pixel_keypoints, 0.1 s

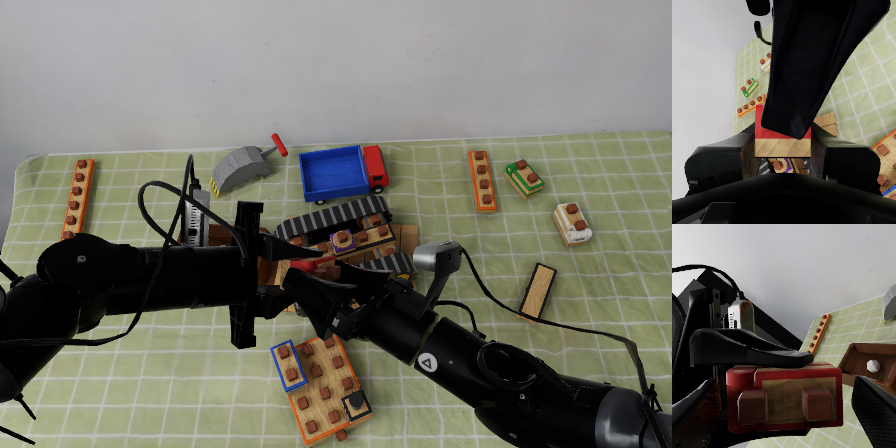R -18 54 514, -81 -43 40, 46 -4 89, 81. L -31 49 525, 83 0 56, -7 99 11, 31. Camera 711, -5 -54 -84

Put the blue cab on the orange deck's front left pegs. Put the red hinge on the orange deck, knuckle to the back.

R582667499458588500502568493 L362579500470594498472544501
